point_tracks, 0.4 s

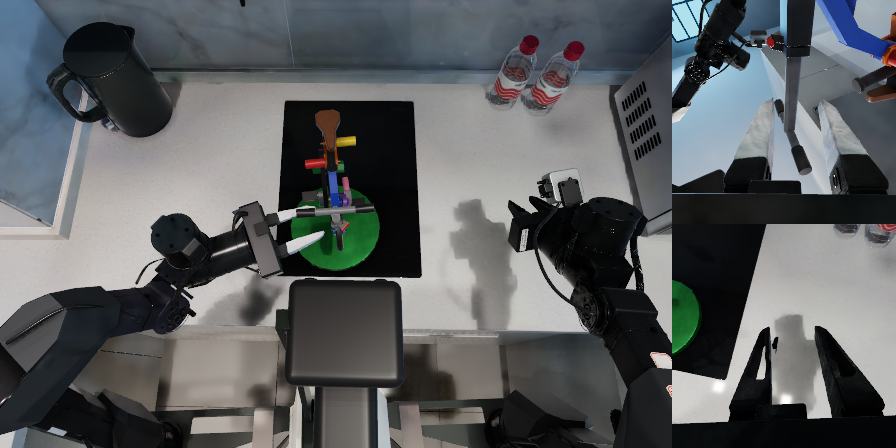R 309 -26 729, -14 -53 84, 98 -17 5, 29. L -34 0 654, 94 -34 2, -34 -93 14, 29. Camera 929, -1 -32 -95
0: (568.6, 250.6, 0.628)
1: (511.9, 210.4, 0.727)
2: (540.7, 205.2, 0.730)
10: (234.7, 251.5, 0.653)
11: (306.9, 208.2, 0.658)
12: (317.9, 239.4, 0.651)

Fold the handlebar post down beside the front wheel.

0: (569.0, 250.8, 0.628)
1: (512.3, 210.4, 0.727)
2: (541.3, 205.2, 0.729)
10: (251.6, 245.3, 0.653)
11: (323.8, 202.2, 0.658)
12: (334.9, 233.4, 0.651)
